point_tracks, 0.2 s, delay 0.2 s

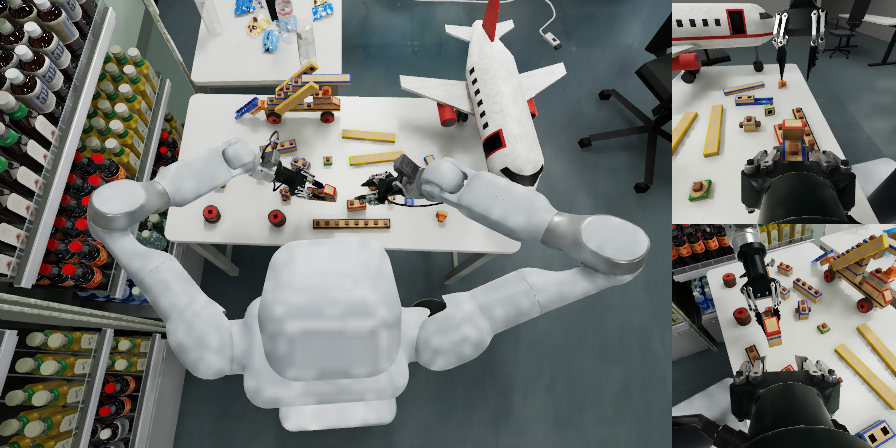R 71 -94 1126, -61 4 79, 43 -83 37, 47. L -35 -92 1203, 79 34 51, -18 92 -34, 31. Camera 1216, -1 -32 -95
0: (389.8, 187.1, 1.031)
1: (355.6, 201.0, 1.114)
2: (364.7, 182.9, 1.138)
10: (292.3, 179.2, 1.141)
11: (323.2, 202.1, 1.194)
12: (326.3, 187.4, 1.211)

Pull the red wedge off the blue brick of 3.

0: (386.9, 182.2, 1.040)
1: (350.9, 198.2, 1.110)
2: (356.1, 178.8, 1.134)
10: (292.2, 179.4, 1.142)
11: (324.1, 197.7, 1.199)
12: (325.3, 192.0, 1.206)
